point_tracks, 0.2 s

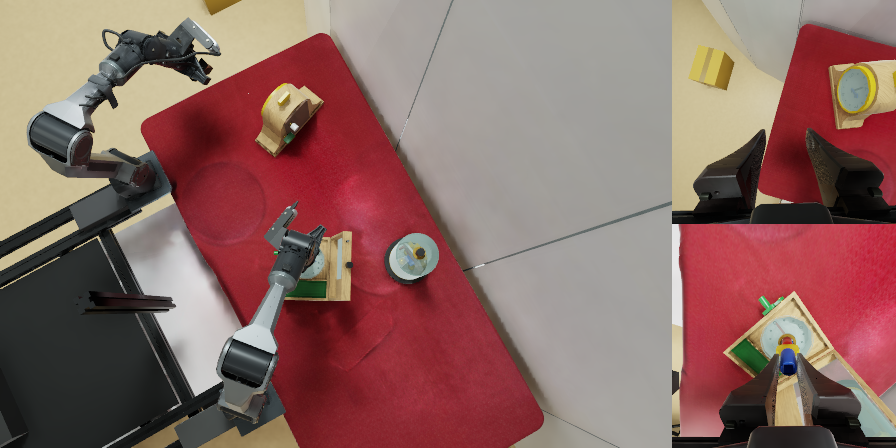R -79 81 1285, 0 15 99, 62 -78 11, 20. L -331 -394 1274, 31 -16 94, 71 70 -11, 51. Camera 1397, 0 -16 -99
0: (300.2, 252.3, 1.166)
1: (298.6, 263.3, 1.283)
2: (308.8, 250.5, 1.287)
10: (170.4, 55.2, 1.162)
11: (210.0, 71.7, 1.271)
12: (190.2, 52.5, 1.278)

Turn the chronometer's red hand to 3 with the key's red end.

0: (300.9, 252.3, 1.165)
1: (303.7, 264.6, 1.281)
2: (305.2, 249.6, 1.286)
10: (170.4, 55.3, 1.162)
11: (209.9, 71.6, 1.271)
12: (190.3, 52.7, 1.278)
